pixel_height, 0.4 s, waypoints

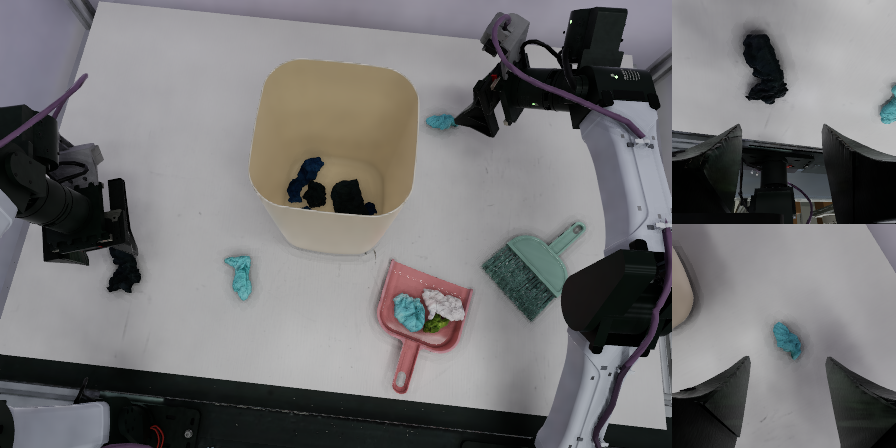R 240 640 401, -67 59 45, 56 1 83, 70. L -340 656 144, 3 100 5, 98 -4 20, 73. Camera 746, 1 96 28, 100 -2 0

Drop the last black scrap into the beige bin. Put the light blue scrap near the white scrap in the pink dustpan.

R462113057506485509499 L110255063496496503501
